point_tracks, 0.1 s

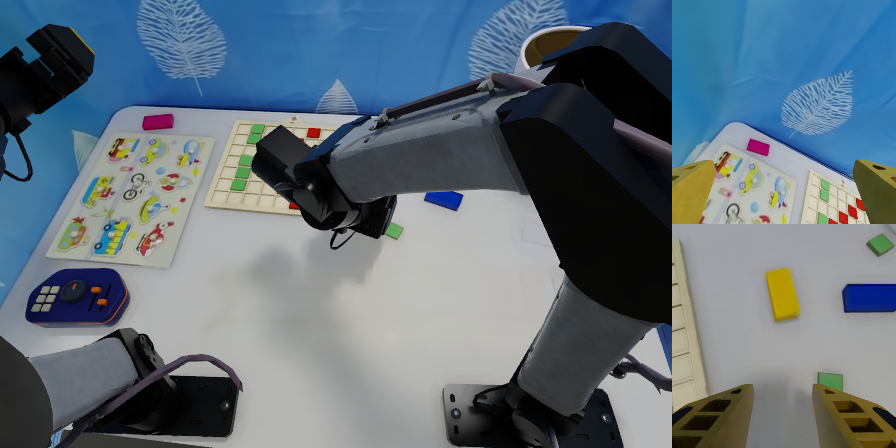R 46 -31 614, 32 -6 95, 90 32 -28, 39. L -366 -198 507, -4 -64 77, 88 -39 -28, 94. Camera 555, -4 -55 -84
0: (342.7, 204.3, 0.500)
1: (348.9, 197.6, 0.622)
2: (384.4, 209.5, 0.605)
10: (-13.6, 107.0, 0.415)
11: (77.7, 44.6, 0.491)
12: (16.4, 89.1, 0.523)

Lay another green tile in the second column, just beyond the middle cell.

0: (364.1, 212.6, 0.496)
1: (368.8, 202.2, 0.618)
2: (404.6, 216.7, 0.600)
10: (-13.5, 107.2, 0.415)
11: (77.9, 44.6, 0.491)
12: (16.3, 89.2, 0.523)
